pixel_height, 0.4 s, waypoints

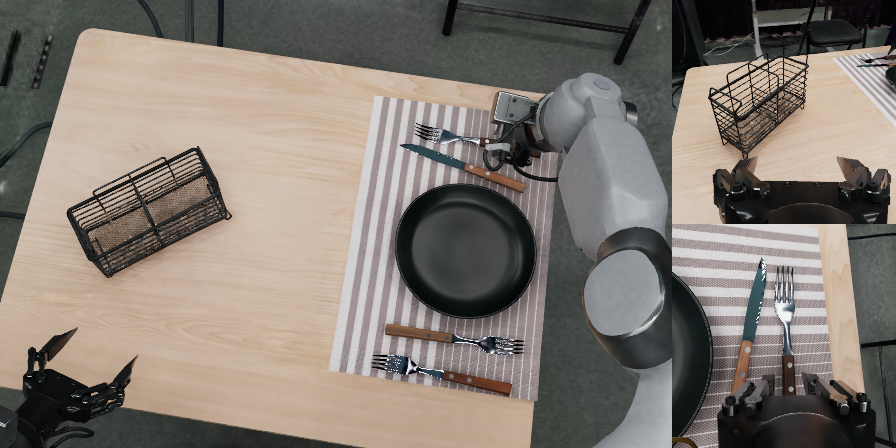R 251 1267 572, -19 94 29, 19 -25 95, 30. L -300 1131 225, 34 60 73, 91 -3 -41, 88. Camera 1285, 0 95 33, 100 0 0

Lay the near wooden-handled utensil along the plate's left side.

R498138057500501500500
